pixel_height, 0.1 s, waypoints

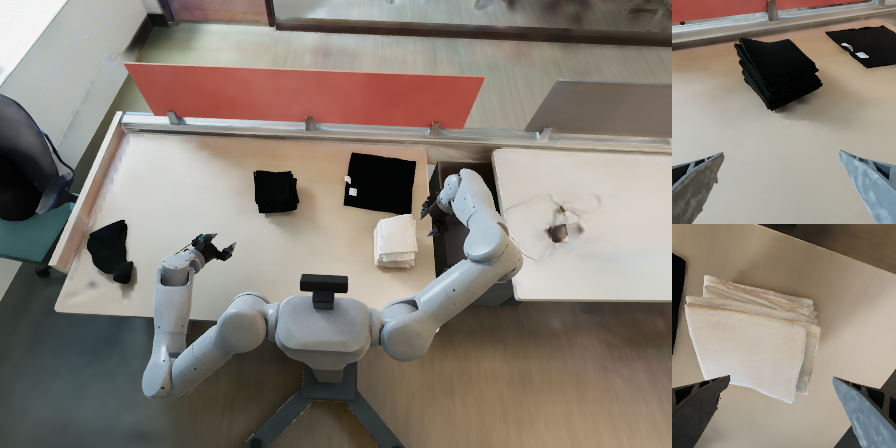R 327 1157 603, -26 96 -7, 23 -1 -97, 70. L -413 1211 570, 35 58 74, 91 0 -42, 82. Camera 1414, 0 88 47, 100 0 0

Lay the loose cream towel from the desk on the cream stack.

R429228261500500501501 L225241203500500500501
